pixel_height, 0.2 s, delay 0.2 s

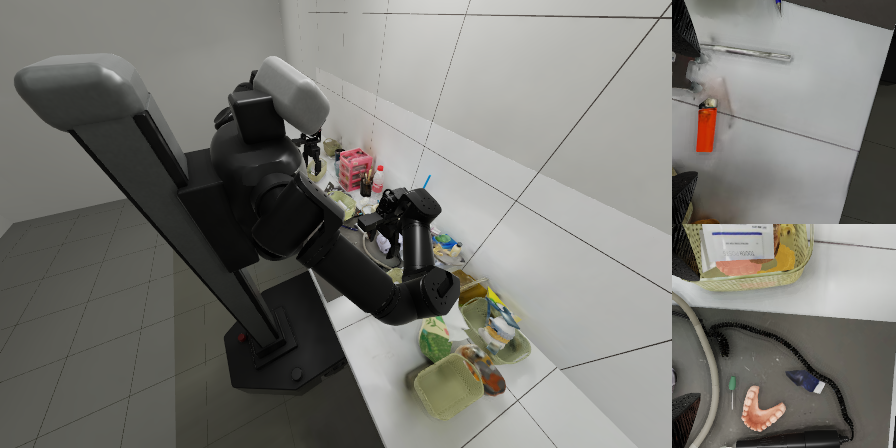R 169 665 504, -9 100 -5, -52 0 86, 92. L -145 663 1063, -11 99 -8, -64 -1 77, 92. Camera 810, 0 71 70, 100 0 0

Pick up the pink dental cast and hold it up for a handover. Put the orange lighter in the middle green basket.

R370245123507438492500 L313176124504558486500
